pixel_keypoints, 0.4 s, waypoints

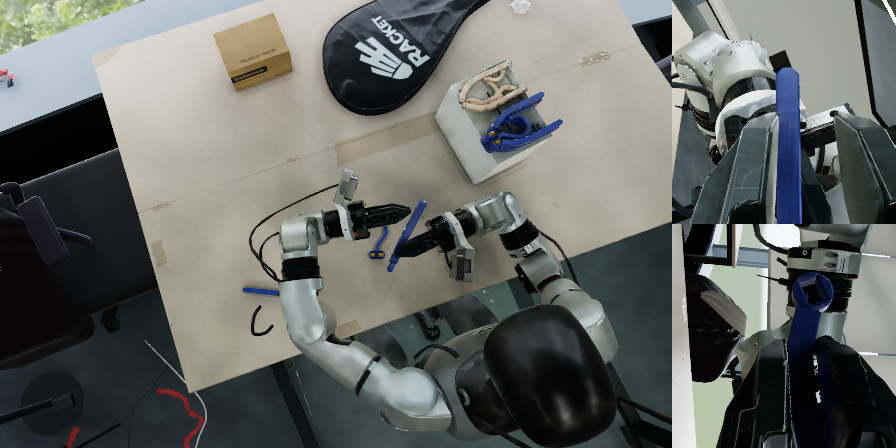R 111 49 780, -91 40 -9, 5 -10 -99, 11. L 113 -21 765, 97 -18 -14, -10 21 -97, 21. Camera 942, 0 -18 -98

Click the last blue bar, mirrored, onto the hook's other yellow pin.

R635484441574521379579512394 L471513492541516553534499551
